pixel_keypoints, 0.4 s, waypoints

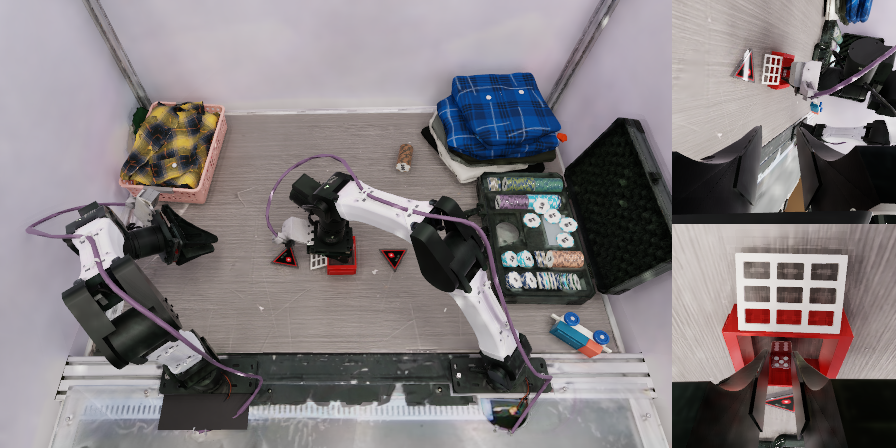R 14 73 1029, -10 55 83, -2 -84 55, 18. L -269 35 905, 72 -23 65, 42 -60 -68, 33. Camera 955, -2 -50 -87

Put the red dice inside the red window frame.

R510506501504550508504538499 L316549500375513498370537502
